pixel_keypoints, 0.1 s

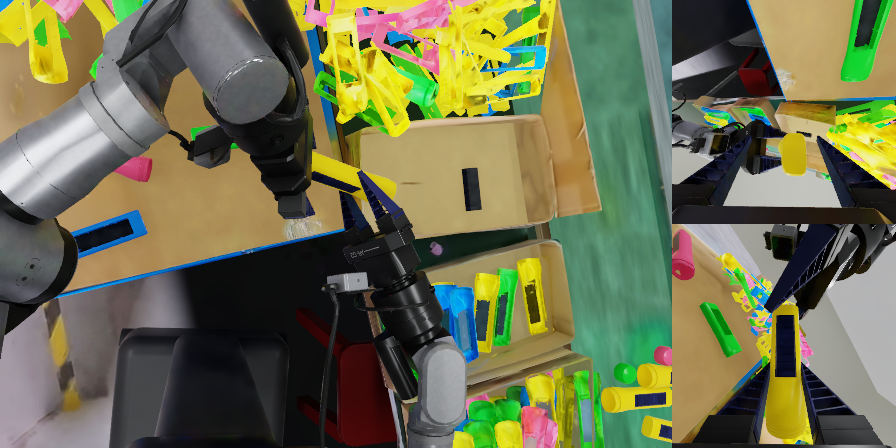R 22 -59 701, -48 -87 -10, 60 -24 -77, 42. L -36 -64 672, 18 31 93, 1 -95 32, 97. Camera 853, 27 -2 -96

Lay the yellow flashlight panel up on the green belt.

R584535521547427514569415536 L450369500475372501473493499
